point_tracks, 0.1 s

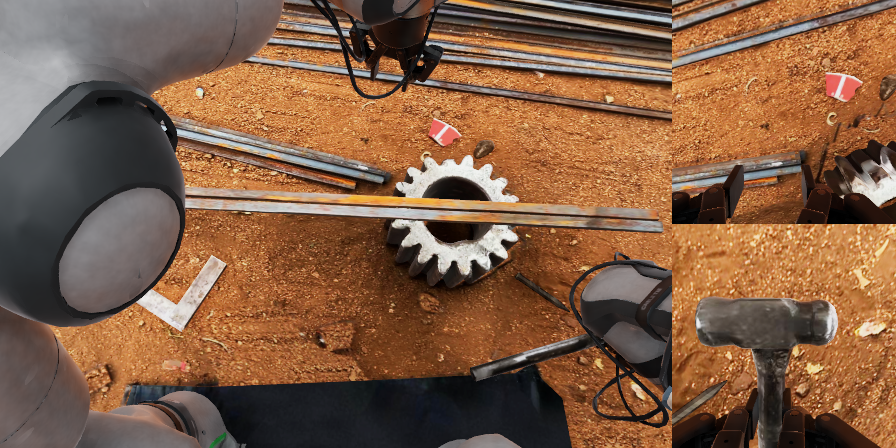R 441 188 782, -2 35 94, 27 91 -33, 22. L 89 -238 771, 1 33 94, 91 38 -14, 52. Camera 860, 0 -33 -94
0: (647.7, 326.6, 0.669)
1: (595.4, 324.6, 0.789)
2: (606.9, 349.7, 0.775)
10: (398.8, 25.5, 0.658)
11: (410.5, 86.5, 0.766)
12: (369.7, 71.5, 0.776)

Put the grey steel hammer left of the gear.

0: (654.7, 325.0, 0.653)
1: (605.3, 328.3, 0.769)
2: (610.6, 340.4, 0.763)
10: (400.1, 25.7, 0.658)
11: (411.2, 86.8, 0.766)
12: (370.6, 71.8, 0.776)
